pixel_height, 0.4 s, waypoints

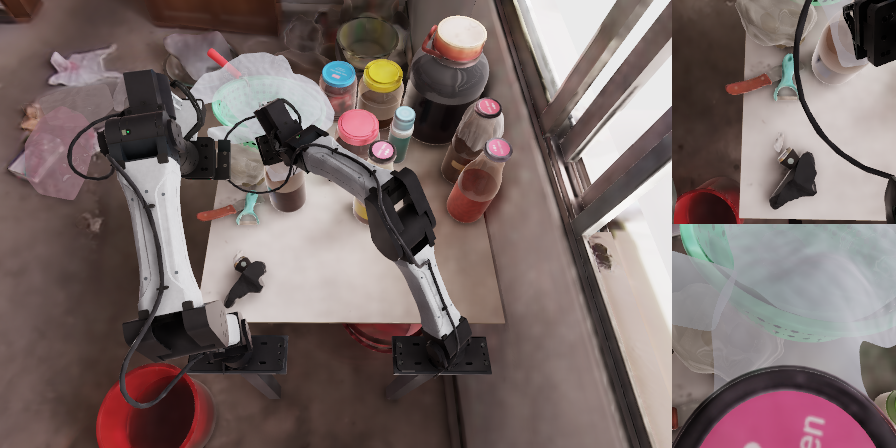R -121 792 650, -26 71 66, 92 -1 38, 64. L -236 611 450, -1 87 49, 100 0 2, 98. Camera 1038, 2 88 48, 100 -2 0

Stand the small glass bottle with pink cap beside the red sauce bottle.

R278134286506499503459
